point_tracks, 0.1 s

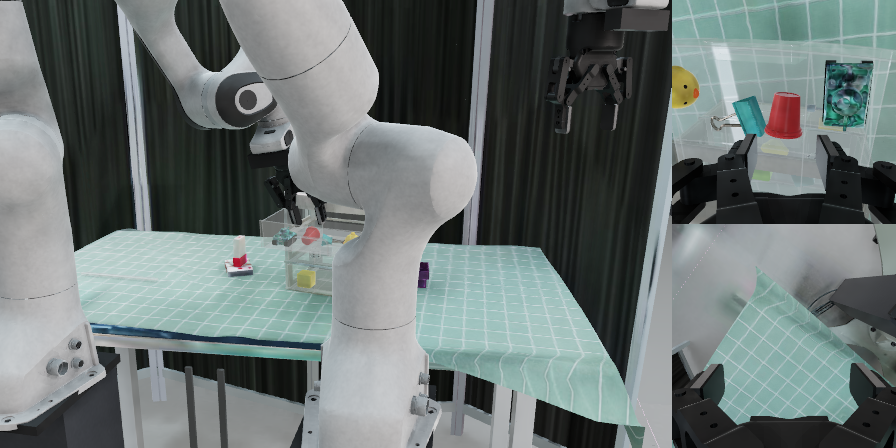R 363 -141 876, 1 97 25, -89 12 -43, 85. L -53 -14 1154, 23 90 36, -92 8 39, 41. Camera 468, 0 -96 -26
0: (594.3, 40.8, 0.846)
1: (611.0, 125.4, 0.898)
2: (559.3, 128.9, 0.853)
10: (292.4, 157.3, 1.111)
11: (294.1, 217.7, 1.166)
12: (323.0, 215.1, 1.143)

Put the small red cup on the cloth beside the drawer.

0: (594.3, 40.9, 0.845)
1: (610.9, 125.5, 0.898)
2: (559.2, 129.0, 0.853)
10: (296.1, 166.6, 1.114)
11: (297.3, 226.2, 1.171)
12: (326.1, 224.1, 1.147)
